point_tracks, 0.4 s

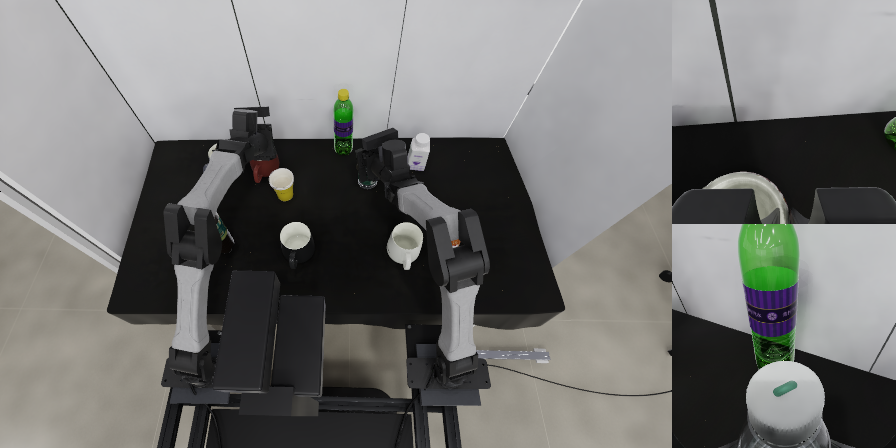R 95 -177 1066, -37 -54 75, 91 -37 19, 58. L -196 -219 1095, 23 -35 91, 97 4 -23, 7. Camera 934, -2 -48 -88
0: (386.6, 183.1, 0.976)
1: (355.8, 169.5, 1.059)
2: (378.9, 160.8, 1.074)
10: (256.0, 160.7, 0.986)
11: (277.0, 153.3, 1.092)
12: (268.7, 153.3, 1.098)

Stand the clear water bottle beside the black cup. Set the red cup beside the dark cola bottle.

0: (387.8, 180.9, 0.950)
1: (361.6, 163.1, 1.032)
2: (372.8, 158.7, 1.039)
10: (251.9, 157.3, 0.961)
11: (272.9, 147.6, 1.064)
12: (266.6, 147.5, 1.069)
